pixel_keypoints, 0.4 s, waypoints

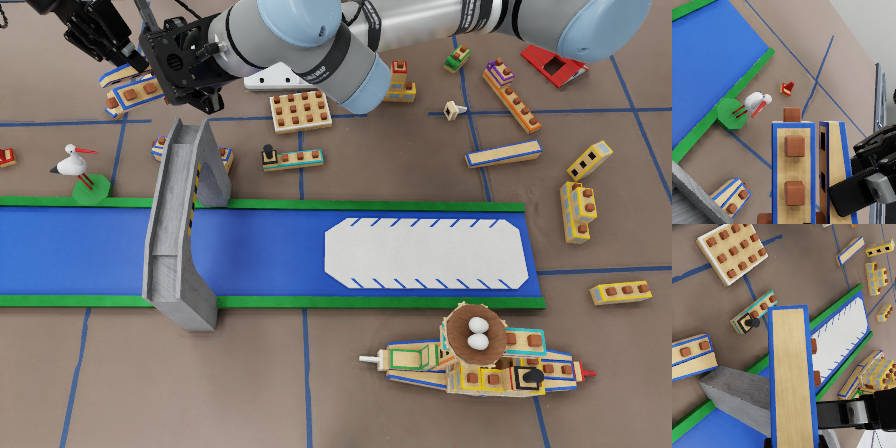R -300 -235 643, 58 60 56, 69 1 -72, 32. L -248 -216 650, -71 2 71, -35 -88 -33, 14. Camera 791, 5 -42 -91

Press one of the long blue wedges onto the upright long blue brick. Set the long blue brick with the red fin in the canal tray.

R228165504300273485305268521 L376252499333276503340296496
